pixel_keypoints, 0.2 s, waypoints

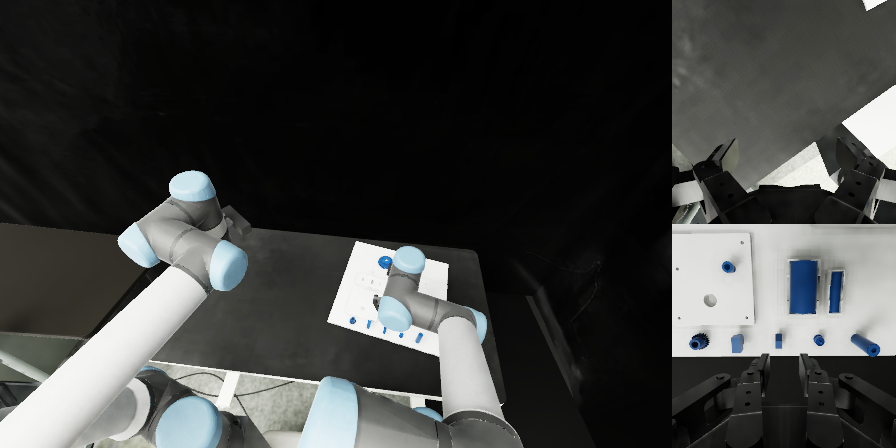R 172 288 927, -2 71 71, 95 23 -20, 27. L -291 122 794, -3 68 73, 71 53 -47, 85. Camera 964, 3 -70 -71

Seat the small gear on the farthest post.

R535600527521626525540634523 L379525500
